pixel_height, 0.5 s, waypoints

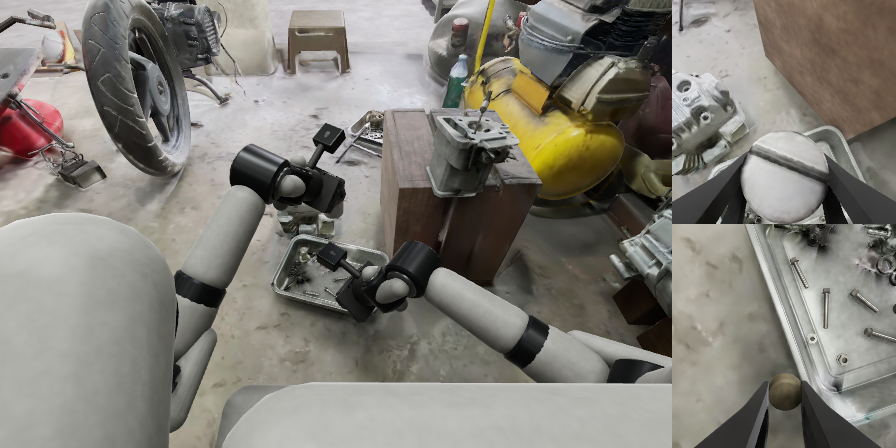R 17 603 347, -39 88 28, 59 1 81, 19. L -9 442 498, 45 69 57, 79 -1 -61, 43. Base. Camera 723, 0 73 68, 100 1 0

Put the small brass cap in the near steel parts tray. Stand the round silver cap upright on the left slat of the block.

R335302113502498502487 L372116414503501497489 B500500500
